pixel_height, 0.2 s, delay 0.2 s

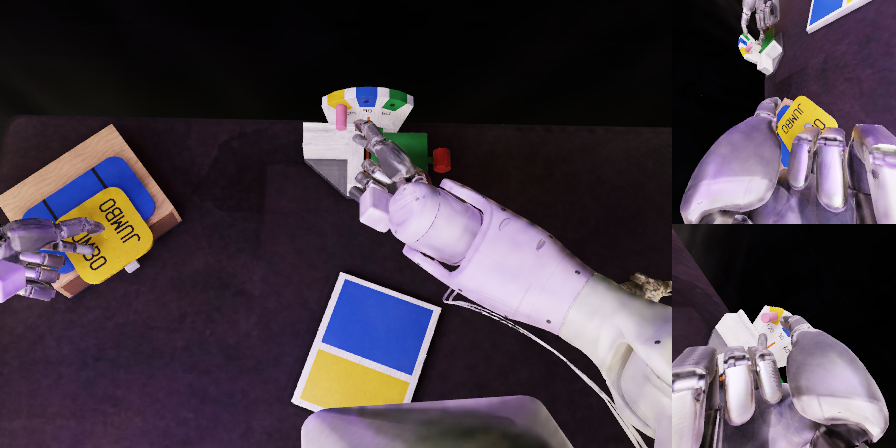R 32 921 456, -71 0 71, 0 -100 0, 34, tips -57 -73 198, -51 -112 197, -28 -77 100, -9 -79 93, 10 -87 83. L -329 906 283, 87 47 12, -45 88 -16, 59, tips -57 63 199, -57 134 200, -23 75 103, -3 77 97, 16 85 87. Camera 1050, 0 95 33, 100 0 0

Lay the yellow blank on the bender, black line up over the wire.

R358134129500500500502t500500500i500500500 L079280147504440463477t505509499i505488499
